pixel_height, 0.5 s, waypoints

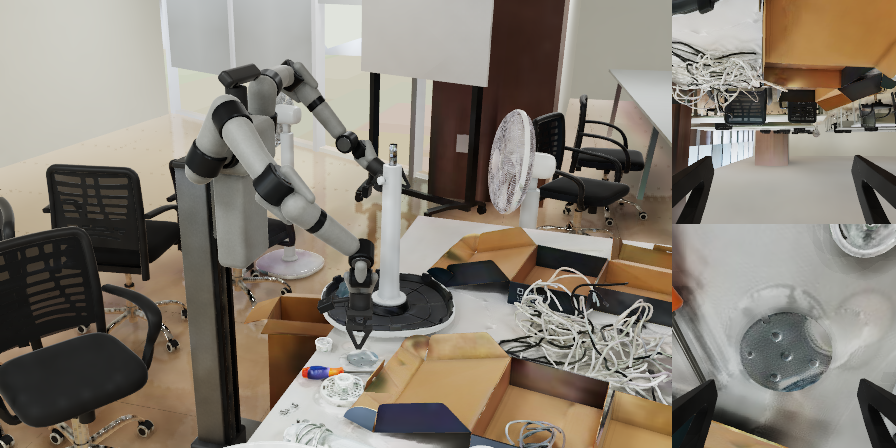R 61 897 1593, -2 100 0, 6 0 100, 90. L 216 656 2127, 75 57 -33, 41 0 91, 88. Camera 965, 0 34 94, 100 0 0

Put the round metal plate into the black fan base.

R363356011500500497501 L402189309500500500501
